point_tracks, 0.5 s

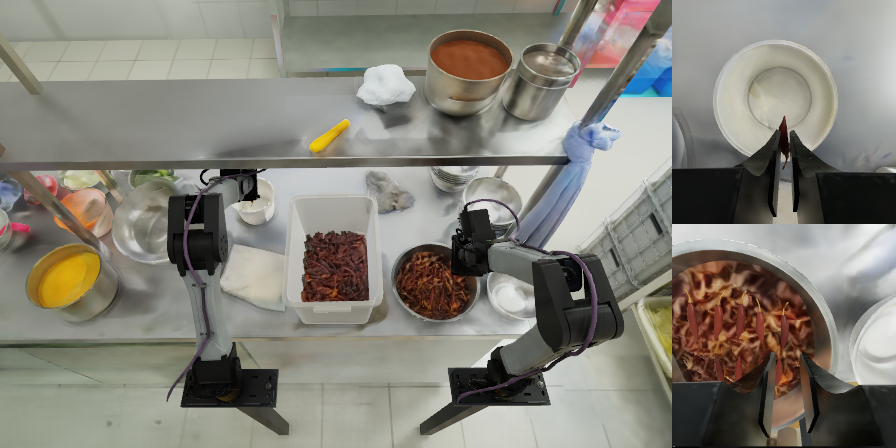R 330 121 1056, 6 10 99, 100 6 -7, 23. L -254 -94 1190, 2 -18 98, 100 0 -2, 8. Camera 1087, -2 -54 -84
0: (473.0, 270.3, 0.937)
1: (452.2, 269.0, 1.058)
2: (468.7, 270.0, 1.055)
10: (241.1, 197.1, 1.072)
11: (255.9, 192.7, 1.189)
12: (246.5, 192.7, 1.190)

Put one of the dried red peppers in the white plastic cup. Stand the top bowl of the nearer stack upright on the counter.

0: (472.1, 271.3, 0.939)
1: (450.9, 271.4, 1.059)
2: (467.6, 272.6, 1.056)
10: (241.1, 197.1, 1.072)
11: (255.7, 192.6, 1.189)
12: (246.7, 192.7, 1.190)
